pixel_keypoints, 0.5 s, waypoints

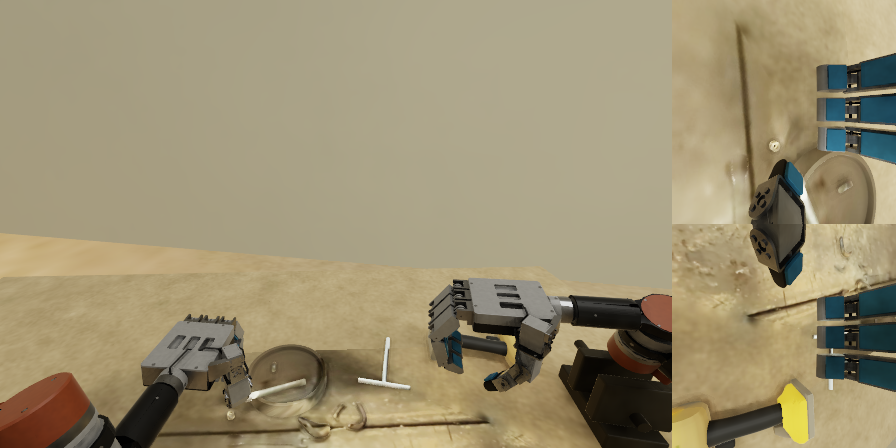R 233 254 546, -1 94 35, 66 27 -70, 30, tips -99 -65 136, -97 -108 134, -71 -124 130, -45 -139 126. L -196 306 599, -3 93 38, -48 -34 81, 28, tips -100 67 135, -95 109 132, -67 122 128, -39 133 120. Base. Camera 547, 0 -94 -35

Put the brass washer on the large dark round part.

R647634500621708503652736496i500501500m500501500r500501500 L386684514389750503399778500i499502501m499502501r499502501 B500500500
